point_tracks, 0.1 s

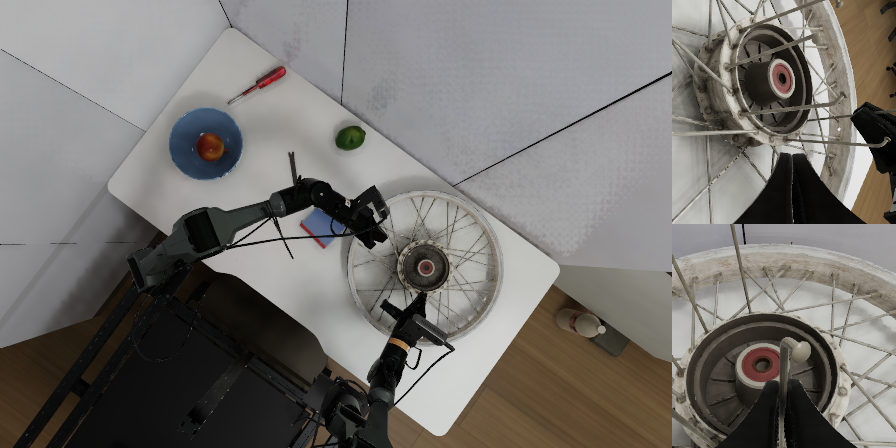R 217 184 1206, 47 -74 49, 85 53 -1, 2. L 113 31 1178, 71 46 53, 19 60 -78, 0. Camera 1371, 0 -5 -100
0: (402.7, 337.6, 1.148)
1: (418.2, 294.8, 1.206)
2: (425.5, 299.4, 1.206)
10: (347.8, 213.6, 1.114)
11: (382.9, 239.0, 1.170)
12: (380.8, 234.0, 1.186)

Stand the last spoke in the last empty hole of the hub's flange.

0: (401.3, 337.1, 1.165)
1: (417.2, 294.5, 1.220)
2: (423.9, 298.6, 1.220)
10: (347.8, 213.6, 1.114)
11: (383.0, 239.0, 1.170)
12: (380.8, 233.9, 1.186)
